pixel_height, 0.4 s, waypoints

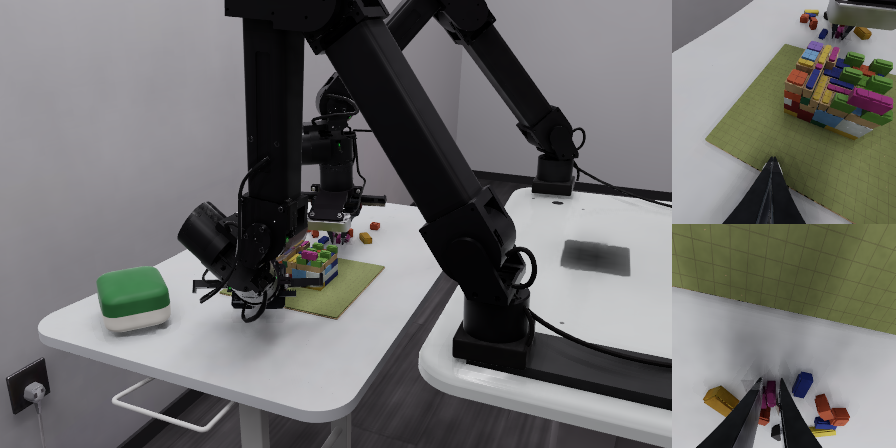R 3 396 1029, 2 100 10, -98 0 20, 16. L -104 393 796, 0 57 82, 100 -1 1, 0. Camera 409, 0 34 94, 100 0 0

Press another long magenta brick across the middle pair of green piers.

R338236014501500500498
